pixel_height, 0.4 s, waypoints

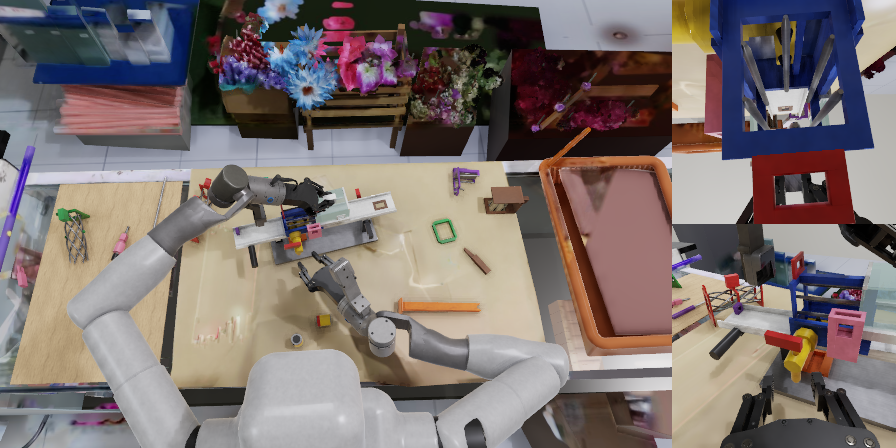R -71 1019 348, -64 21 74, 76 7 64, 36. L -23 945 478, 77 60 20, -24 -1 97, 14. Camera 1125, -1 92 40, 100 1 0

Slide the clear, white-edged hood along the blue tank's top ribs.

R309261107500500500501 L326200180500501501486
